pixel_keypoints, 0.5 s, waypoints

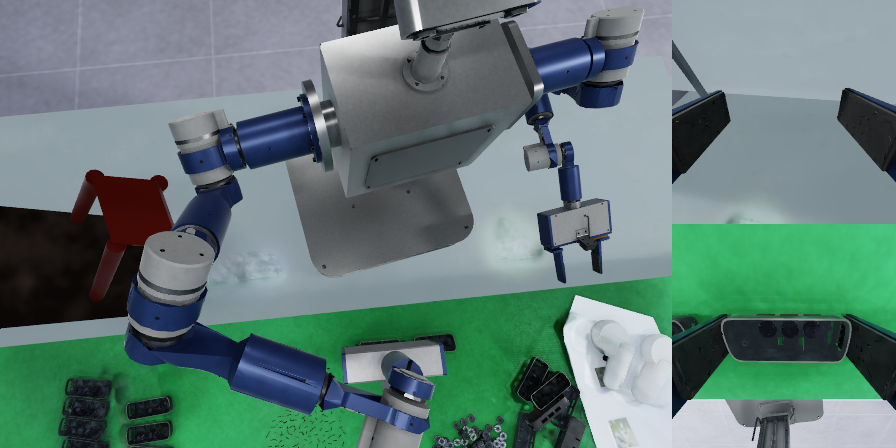R 87 244 724, 0 20 98, -100 9 -1, 82. L 612 121 940, 24 95 21, -97 25 -3, 86. Base. Camera 773, 0 -20 -98

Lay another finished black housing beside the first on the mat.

R553702503572684503517692502 L737504500722579500761564500 B500500500
